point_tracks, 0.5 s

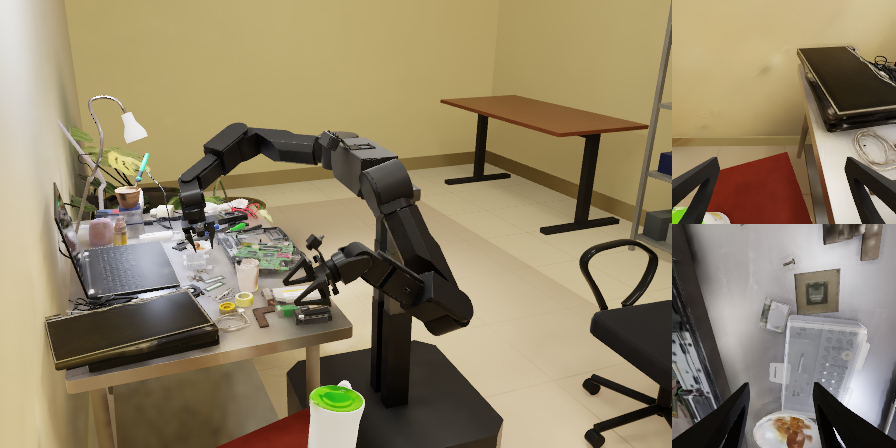R -425 74 1985, 13 92 37, -95 23 -23, 48. L -97 154 1419, -88 44 -14, -32 -35 88, 99. Base. Camera 806, 0 -94 -34
0: (195.2, 212.5, 1.940)
1: (213.9, 244.5, 1.993)
2: (192.7, 249.6, 1.977)
10: (339.8, 267.4, 1.437)
11: (287.1, 279.9, 1.472)
12: (300.6, 303.1, 1.367)
base: (0.000, 0.000, 0.000)

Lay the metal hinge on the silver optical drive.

0: (193.0, 217.2, 1.847)
1: (209.9, 251.7, 1.904)
2: (185.5, 256.3, 1.877)
10: (339.8, 267.4, 1.437)
11: (287.1, 279.9, 1.472)
12: (300.5, 303.2, 1.367)
base: (0.000, 0.000, -0.001)
